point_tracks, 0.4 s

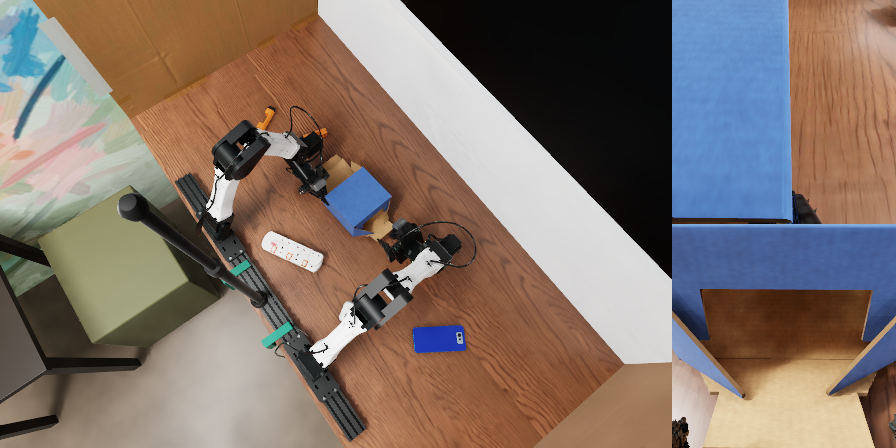R 170 30 1326, -58 -49 65, 75 -63 19, 75. L -29 -74 1362, 61 79 12, -76 62 -19, 2. Camera 1349, 1 -31 -95
0: (417.4, 254.2, 1.248)
1: (379.2, 243.3, 1.317)
2: (401.4, 223.9, 1.335)
10: (304.0, 170.8, 1.347)
11: (324.4, 203.0, 1.360)
12: (329.8, 198.7, 1.364)

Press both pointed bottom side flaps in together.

0: (419.2, 257.3, 1.257)
1: (381.4, 247.4, 1.330)
2: (403.7, 228.2, 1.349)
10: (304.0, 170.9, 1.348)
11: (324.7, 202.7, 1.360)
12: (329.5, 198.9, 1.364)
